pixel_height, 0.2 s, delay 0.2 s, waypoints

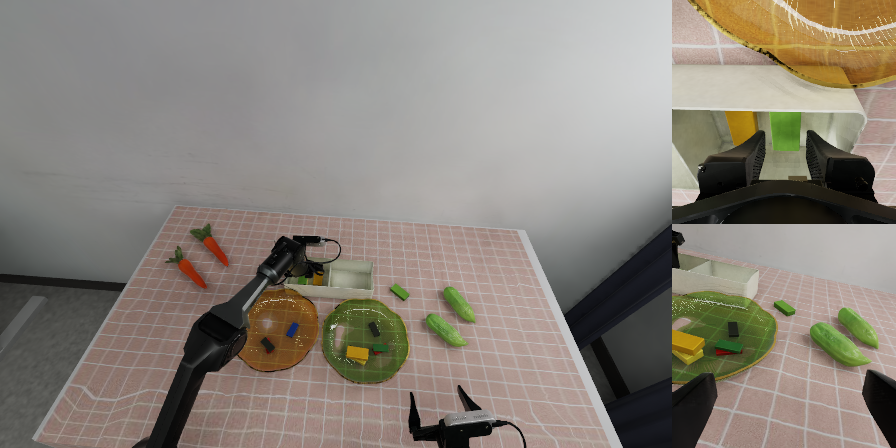R 245 770 204, -4 30 95, 98 -17 10, 100. L -83 849 576, 9 95 31, -99 6 9, 36. Camera 903, 2 73 68, 100 -3 0

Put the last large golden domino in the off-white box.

R437395133 L308272104504528502499
